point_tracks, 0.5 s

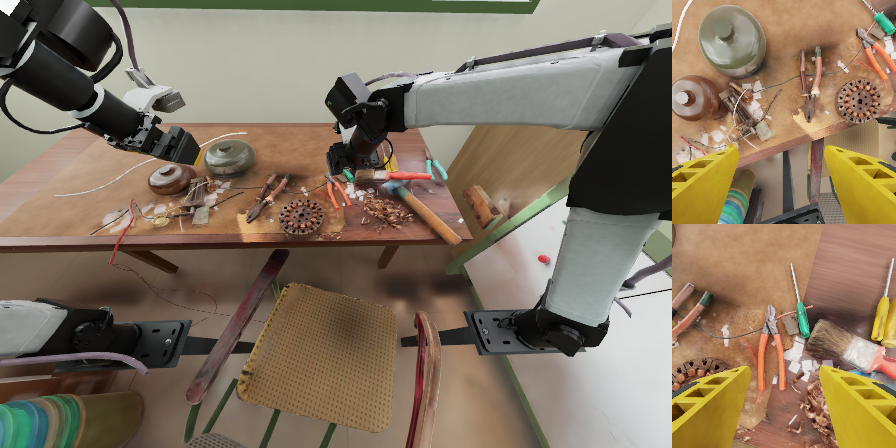R 33 -161 523, -18 5 98, 95 -26 19, 66. L -330 -142 386, 11 21 97, 96 25 -16, 84. Camera 459, 1 -56 -83
0: (361.4, 146.3, 0.405)
1: (333.2, 169.3, 0.515)
2: (362.2, 163.1, 0.531)
10: (97.3, 107.4, 0.270)
11: (196.8, 159.9, 0.378)
12: (155.3, 150.5, 0.395)

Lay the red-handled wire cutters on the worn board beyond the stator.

0: (345.9, 158.5, 0.444)
1: (322.7, 176.4, 0.554)
2: (349.7, 170.0, 0.570)
10: (95.7, 113.0, 0.271)
11: (195.5, 165.0, 0.377)
12: (154.7, 155.7, 0.396)
